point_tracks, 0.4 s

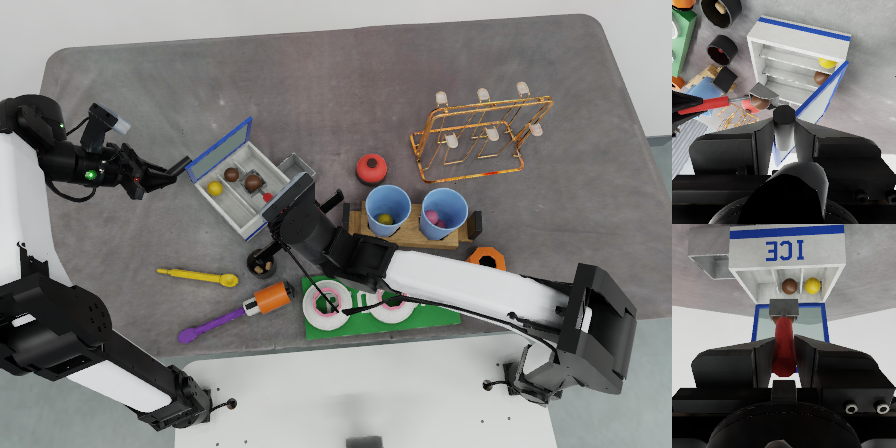R -97 -29 688, -55 -43 72, -76 61 -22, 17. L -283 -80 672, 62 3 78, -66 -51 55, 17. Camera 796, -1 -35 -94
0: (315.2, 238.8, 0.602)
1: (287.5, 200.6, 0.692)
2: (270.4, 213.6, 0.684)
10: (87.1, 165.5, 0.578)
11: (161.8, 171.1, 0.682)
12: (171.4, 181.1, 0.662)

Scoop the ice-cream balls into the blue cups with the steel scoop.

0: (356.3, 278.2, 0.544)
1: (331.3, 228.2, 0.638)
2: (319.7, 233.5, 0.635)
10: (110.5, 192.9, 0.575)
11: (174.6, 186.3, 0.684)
12: (185.2, 197.4, 0.674)
